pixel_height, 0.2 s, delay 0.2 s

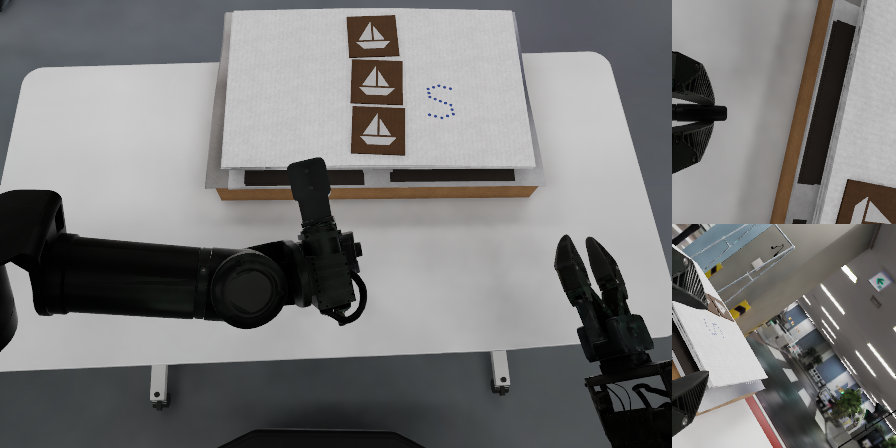R 342 681 239, -19 0 98, 80 57 16, 59. L -8 784 258, -1 92 39, 98 -8 20, 16. Camera 867, 1 93 36, 100 -1 0

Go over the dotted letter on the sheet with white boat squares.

R576239187500500500501 L317268050504512509484
